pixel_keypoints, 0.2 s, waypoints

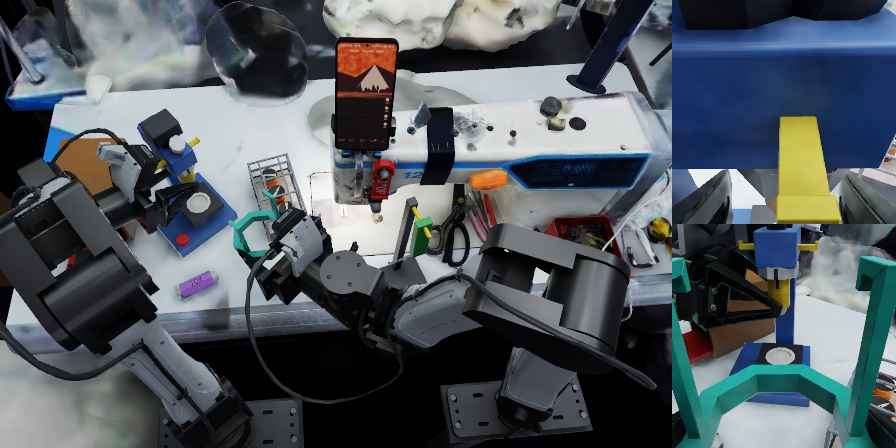R -104 20 760, -75 -51 42, 66 -66 36, 78. L -245 -74 821, 72 -46 53, 67 65 -35, 53. Camera 826, 0 -47 -88

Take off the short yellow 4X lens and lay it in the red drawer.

R489589500406552501451489499 L275482500358449500336413496
